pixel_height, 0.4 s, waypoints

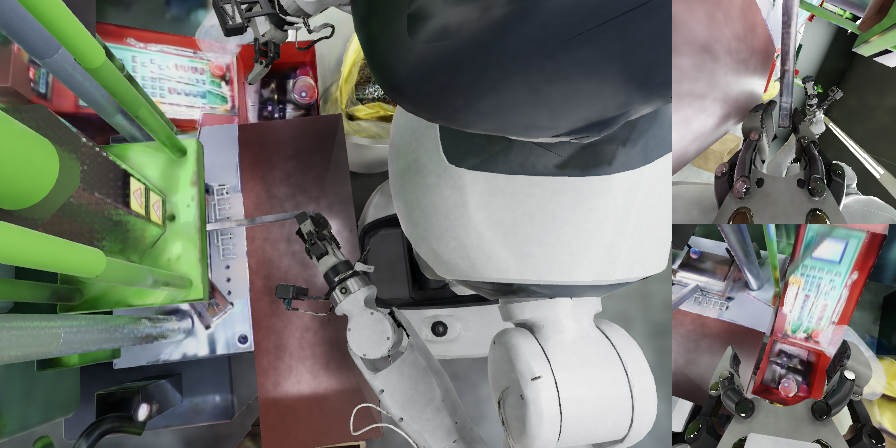R -188 793 487, -75 60 -29, -37 -1 93, 121. L -57 841 178, -51 22 83, -37 -93 2, 19. Camera 937, 0 98 20, 100 0 0

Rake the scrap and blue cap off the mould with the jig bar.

L307220095500500500481
